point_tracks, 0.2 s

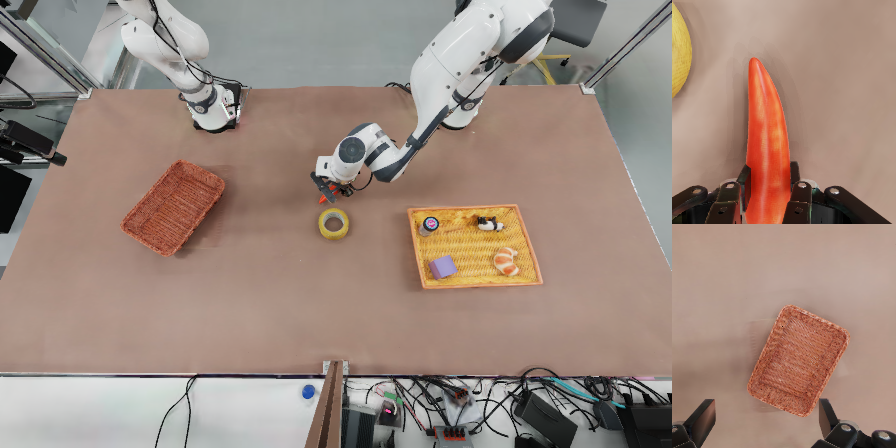R -573 -123 506, 4 31 95, -100 -5 6, 84. L 4 -148 1014, -12 14 98, -61 -79 4, 29. Camera 938, -2 -34 -94
0: (-46.4, 118.2, 0.392)
1: (67.3, 161.9, 0.503)
2: (17.7, 160.0, 0.509)
10: (341.2, 176.3, 0.896)
11: (333.1, 181.2, 1.015)
12: (340.8, 191.2, 1.013)

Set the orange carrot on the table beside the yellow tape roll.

0: (-46.4, 118.2, 0.392)
1: (67.3, 161.9, 0.503)
2: (17.7, 159.9, 0.509)
10: (340.5, 178.6, 0.910)
11: (333.5, 185.9, 1.028)
12: (337.6, 191.2, 1.027)
